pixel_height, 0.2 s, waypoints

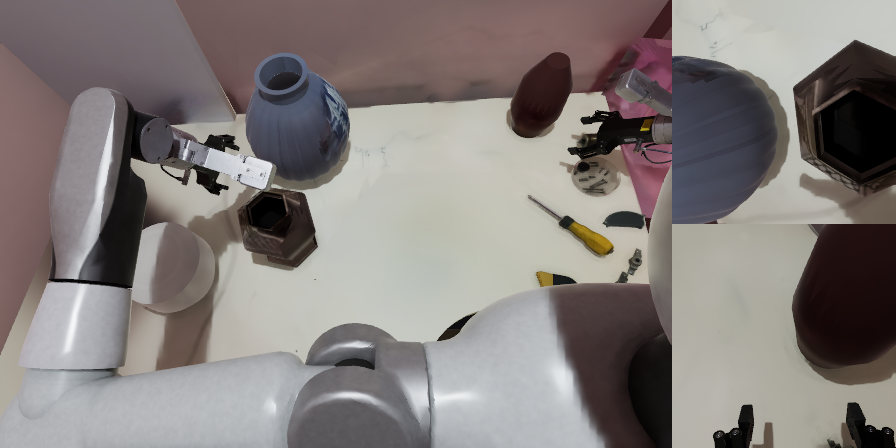R 448 754 508, -58 69 43, 48 -15 87, 69. L -276 603 389, 10 93 36, -32 38 -87, 69. Camera 844, -11 91 40, 99 11 0

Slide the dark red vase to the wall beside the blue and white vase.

R581131078500502498500
